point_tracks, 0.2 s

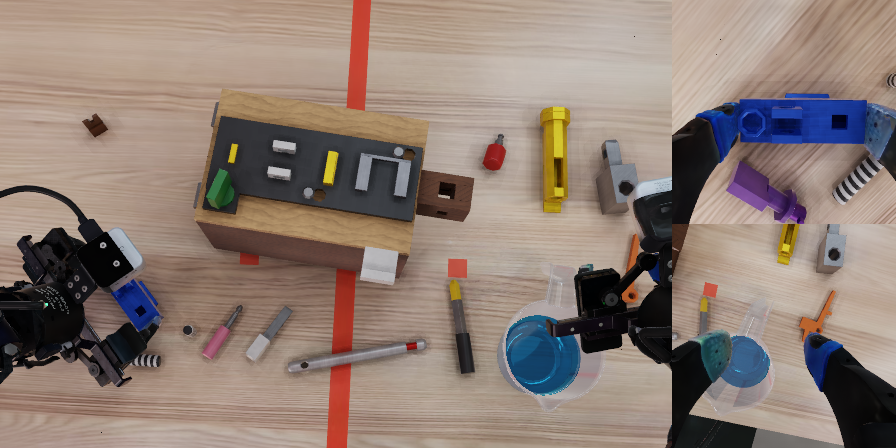R 230 38 649, -4 -26 96, 99 -17 0, 48. L -206 70 802, 40 -10 91, 61 77 -19, 74. Camera 819, 0 -24 -97
0: (689.1, 327.8, 0.533)
1: (578.5, 277.7, 0.649)
2: (660.5, 263.9, 0.649)
10: (42.9, 318.2, 0.693)
11: (157.6, 330.3, 0.794)
12: (104.7, 257.1, 0.811)

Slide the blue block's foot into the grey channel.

0: (689.2, 328.1, 0.533)
1: (578.1, 277.7, 0.649)
2: (661.1, 263.8, 0.649)
10: (42.9, 317.9, 0.693)
11: (146.0, 314.0, 0.797)
12: (115.9, 272.5, 0.807)
